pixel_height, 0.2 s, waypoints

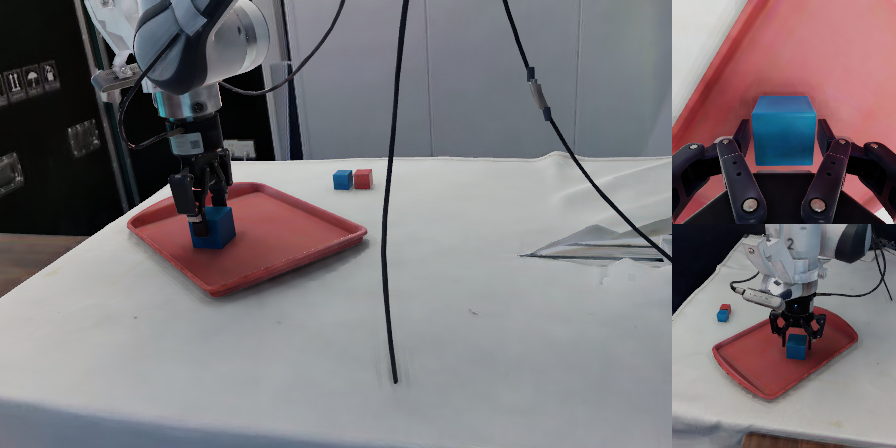R -222 346 896, 0 100 0, 29 0 96, 65. Camera 382, -4 38 93, 100 10 0

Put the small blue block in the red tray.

R212223036500500500507
